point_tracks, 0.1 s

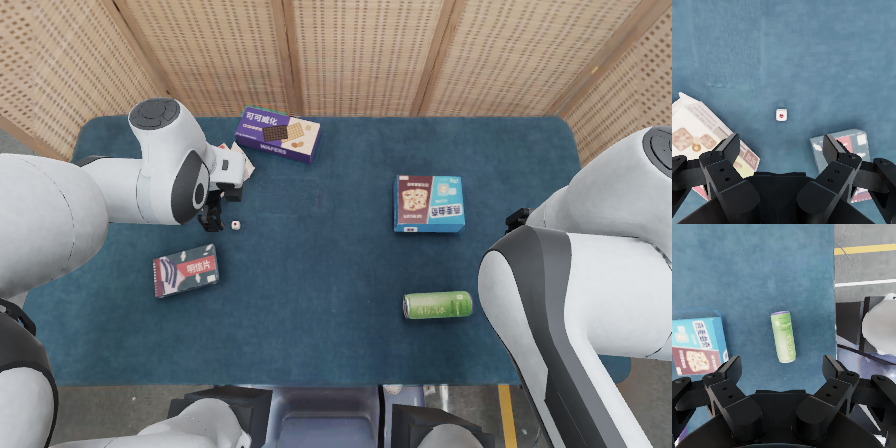R 266 77 564, 2 39 92, -9 92 -38, 85. L -253 -36 810, 0 36 93, -1 93 -36, 85. Camera 866, 0 -36 -93
0: (546.6, 248.7, 0.453)
1: (503.9, 242.0, 0.584)
2: (509.9, 307.6, 0.544)
10: (204.7, 182.4, 0.698)
11: (219.7, 229.6, 0.791)
12: (225.6, 186.8, 0.829)

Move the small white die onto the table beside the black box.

done
